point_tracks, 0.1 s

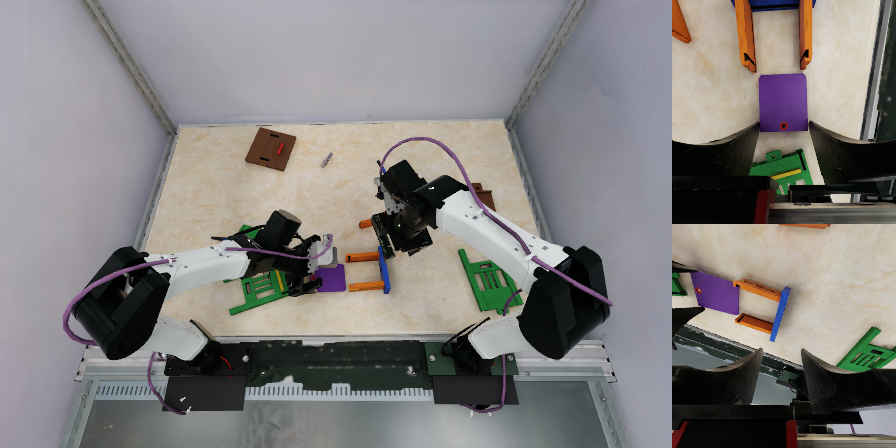R 144 69 799, -17 34 92, 93 -25 26, 60. L -55 133 874, 70 32 64, 5 87 -49, 77. Camera 862, -3 -48 -88
0: (417.1, 237.8, 0.688)
1: (381.9, 258.1, 0.788)
2: (412.0, 248.9, 0.810)
10: (276.8, 264.5, 0.796)
11: (315.0, 294.1, 0.850)
12: (314.1, 258.3, 0.897)

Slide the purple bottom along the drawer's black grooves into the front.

0: (425.6, 240.5, 0.701)
1: (382.8, 259.0, 0.790)
2: (407.5, 244.9, 0.826)
10: (276.9, 264.1, 0.796)
11: (315.2, 290.2, 0.855)
12: (313.5, 258.9, 0.896)
